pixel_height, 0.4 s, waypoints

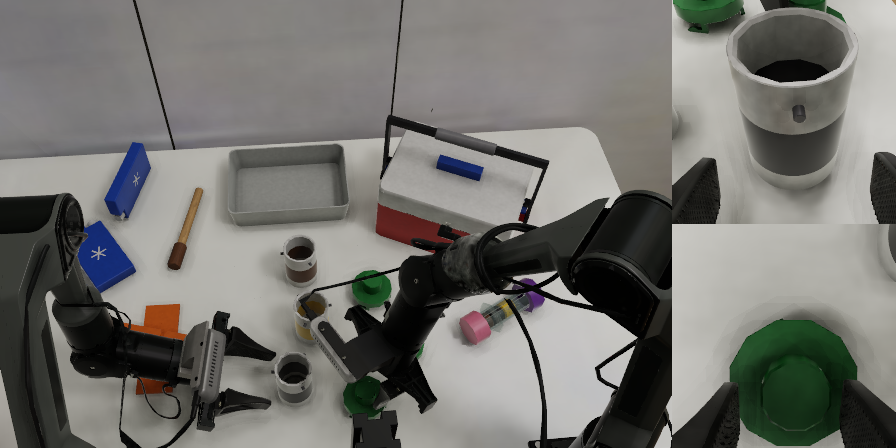R 47 871 359, -29 94 -20, -58 0 82, 41. L -100 881 376, 91 41 -3, -3 0 -100, 63. Camera 919, 0 81 59, 100 0 0

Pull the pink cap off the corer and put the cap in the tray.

R466437111503502505501 L263375051
